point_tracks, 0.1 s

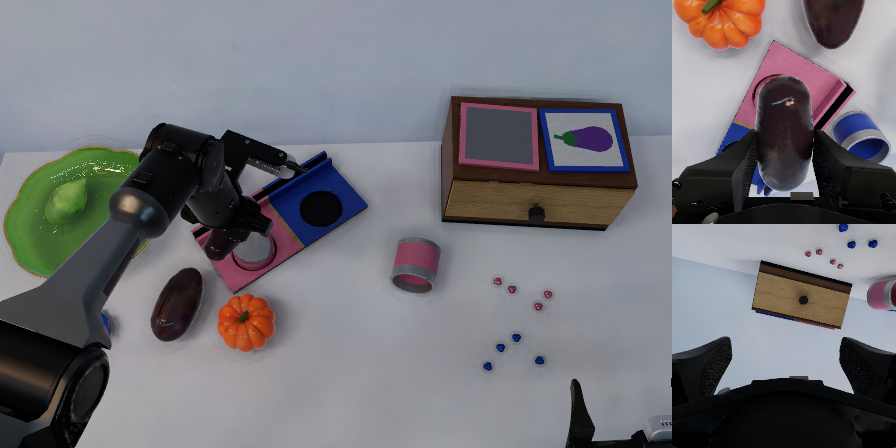R 326 184 683, 6 -69 72, -97 12 20, 100. L -143 1 830, 5 32 95, -91 -38 17, 41. Camera 855, -2 -49 -87
0: (662.8, 497.7, 0.597)
1: (686.5, 384.8, 0.671)
2: (571.8, 392.2, 0.695)
10: (209.3, 191.5, 0.716)
11: (211.0, 216.0, 0.835)
12: (250.8, 232.9, 0.825)

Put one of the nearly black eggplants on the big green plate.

10: (151.0, 174.3, 0.729)
11: (164.8, 199.1, 0.848)
12: (196.1, 209.5, 0.842)
